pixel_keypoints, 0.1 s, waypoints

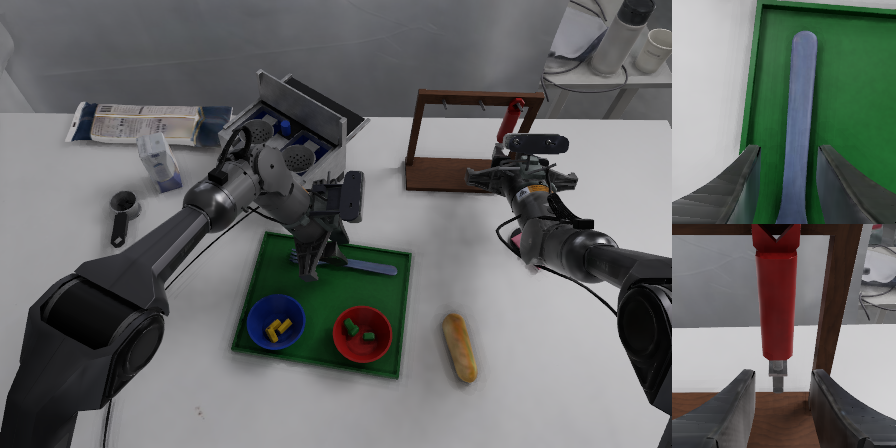R 279 -111 812, 4 -60 80, 100 5 -1, 30. L 6 40 778, 49 48 72, -10 86 -50, 28. Camera 722, 0 -54 -84

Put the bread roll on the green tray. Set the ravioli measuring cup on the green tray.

R693499443643449463687452469 L431472457477533486471483482
